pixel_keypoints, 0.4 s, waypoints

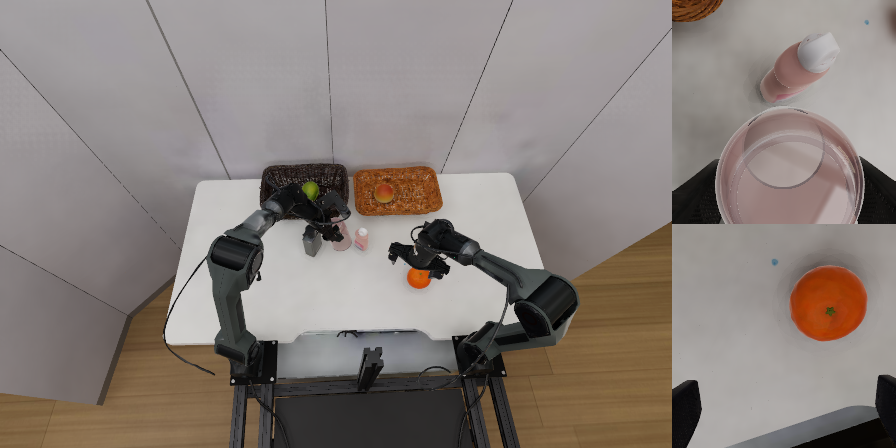R 216 121 992, -4 44 90, 92 37 -14, 99. L -4 20 1078, 54 42 73, 43 61 -67, 65. Camera 1078, -3 -50 -87

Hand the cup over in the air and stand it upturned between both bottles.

R582561529560567537605577522 L483490527502527544495501526
